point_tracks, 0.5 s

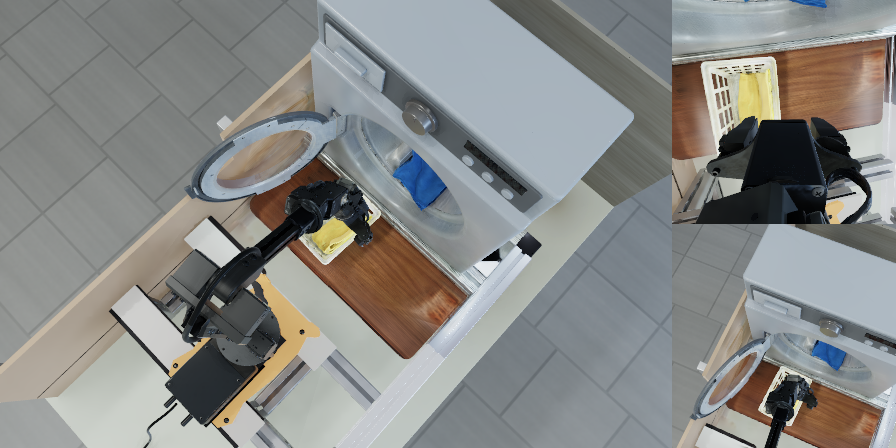R 29 2 936, 21 26 94, 61 71 -33, 52. Camera 1061, 0 -25 -97
0: (338.3, 204.1, 0.823)
1: (340.0, 209.8, 0.948)
2: (366.7, 240.5, 0.924)

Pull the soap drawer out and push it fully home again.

0: (306.6, 190.5, 0.764)
1: (332.1, 196.5, 0.884)
2: (365.2, 218.9, 0.848)
